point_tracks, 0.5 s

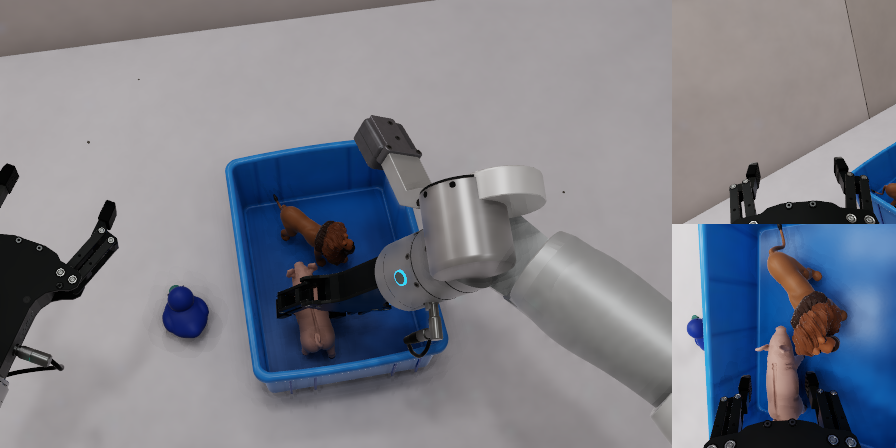R -22 77 781, -54 28 80, 84 7 54, 51. L -213 -19 638, 29 -87 41, 94 34 5, 72. Camera 750, 0 -52 -85
0: (388.1, 277.6, 0.685)
1: (279.5, 306.1, 0.761)
2: (344.6, 307.5, 0.800)
10: (-15.9, 343.8, 0.589)
11: (114.6, 219.3, 0.641)
12: (-1.0, 177.8, 0.636)

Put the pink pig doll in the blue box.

0: (406.0, 229.6, 0.617)
1: (272.9, 265.6, 0.687)
2: (364.8, 270.6, 0.737)
10: (-16.0, 343.9, 0.590)
11: (114.5, 219.4, 0.641)
12: (-1.1, 178.0, 0.636)
